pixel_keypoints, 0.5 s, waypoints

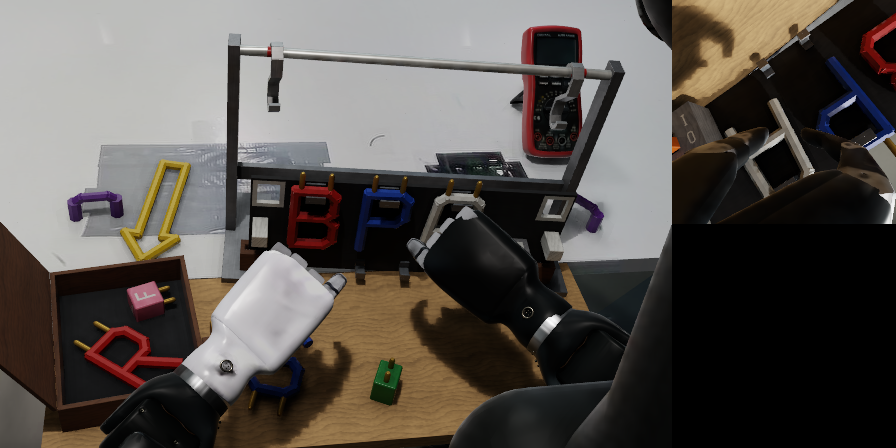R 103 33 864, -24 -13 96, -78 -57 -27, 24, tips -6 89 168, -6 138 177, -16 96 119, -34 97 119, -51 98 109. L -14 72 809, 28 -13 95, 61 -74 -28, 23, tips -14 95 169, -15 144 176, 1 103 122, 22 107 121, 38 110 118. Camera 719, 10 -71 -70

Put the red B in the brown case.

R706548516646572506622517507t500501500 L489639562518557557474577550i500499500
